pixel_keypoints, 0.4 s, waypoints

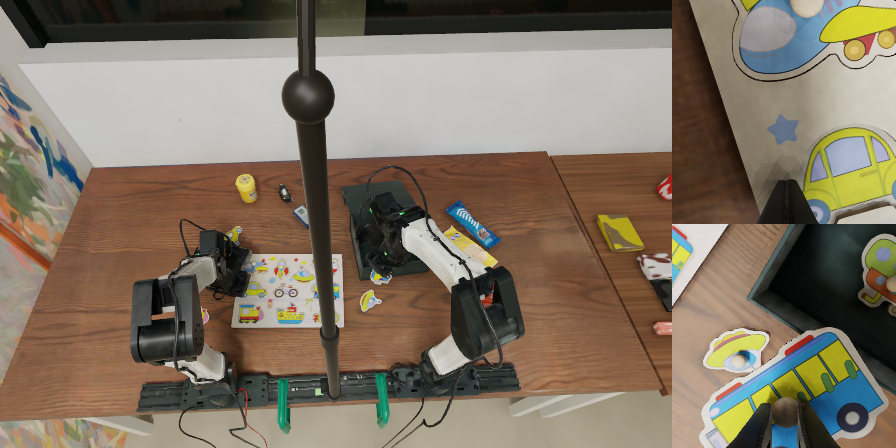R 118 111 987, -12 47 88, 75 -53 39, 12. L -265 173 1066, 15 32 94, 96 18 -21, 0. Camera 997, 0 -57 -82

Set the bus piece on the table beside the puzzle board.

R560579438545601455552595447 L386586502408600500401598500
